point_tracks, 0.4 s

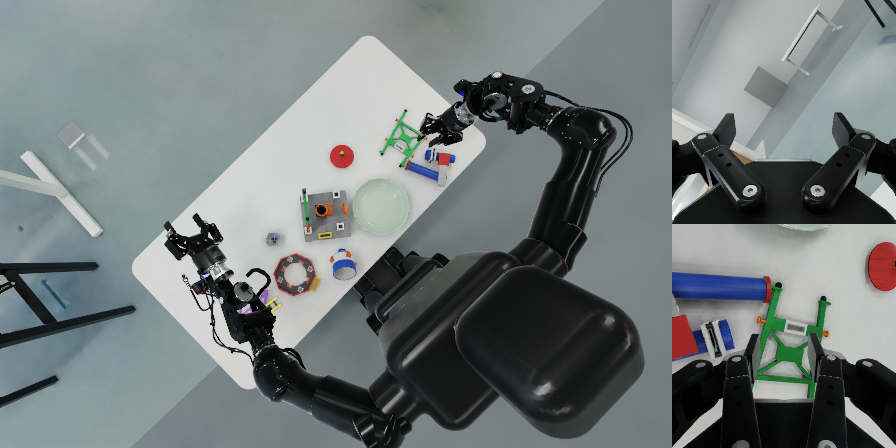R 284 -264 1078, -42 25 87, -87 -37 -32, 42. L -418 -15 919, -60 -80 8, 45 -25 85, 88. Camera 1173, -1 -10 -99
0: (453.4, 121.0, 0.974)
1: (433.6, 144.9, 1.088)
2: (418.1, 136.0, 1.069)
10: (205.9, 254.3, 0.909)
11: (196.6, 214.0, 0.965)
12: (162.8, 223.6, 0.873)

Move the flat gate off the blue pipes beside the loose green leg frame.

0: (459.9, 133.6, 0.986)
1: (451.7, 157.6, 1.100)
2: (433.2, 154.0, 1.095)
